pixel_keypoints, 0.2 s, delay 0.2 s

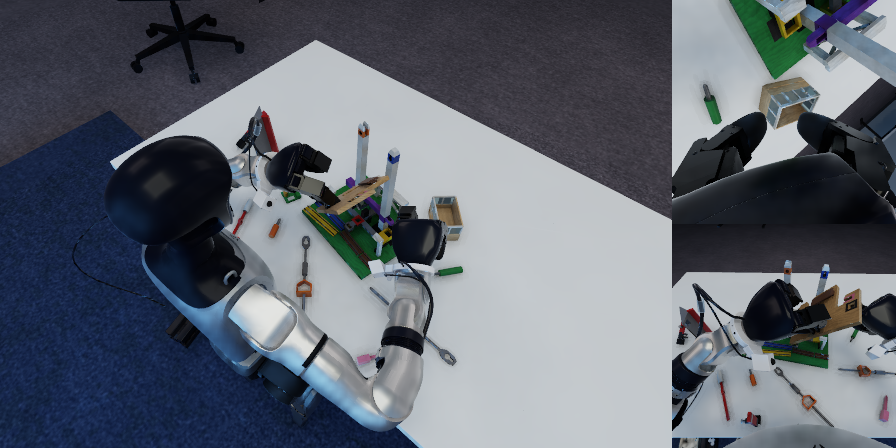R 160 19 807, 31 -8 95, -25 -97 0, 25, tips -13 67 129, -13 100 126, -49 43 59. L -11 -45 753, 84 48 25, 25 6 -97, 17, tips 6 69 125, 7 94 131, 46 40 57. Camera 794, 0 -58 -81

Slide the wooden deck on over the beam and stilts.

R588523552601559529594524548t500501500i500499500 L446432499496485556492480530t500500500
